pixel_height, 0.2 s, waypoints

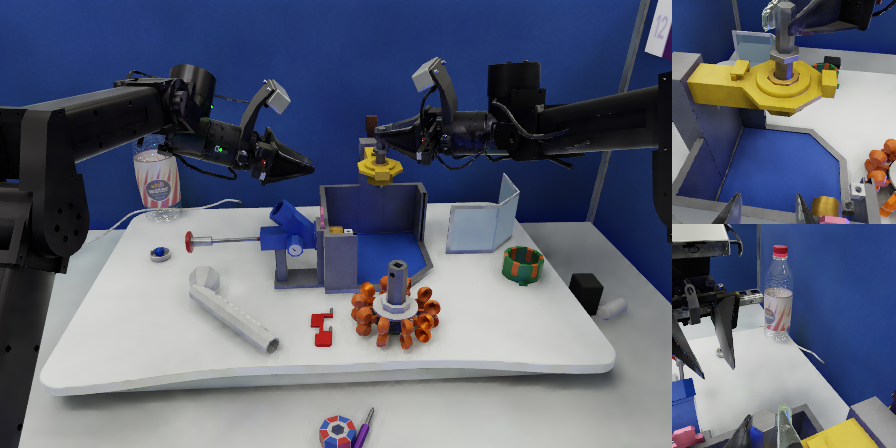R 69 249 723, -93 13 35, 35 -3 93, 12. L -46 292 711, 92 34 20, 21 0 -98, 28. Camera 465, 0 48 88, 100 0 0

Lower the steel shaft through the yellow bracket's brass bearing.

R384145200498500500488 L304165174500499499501
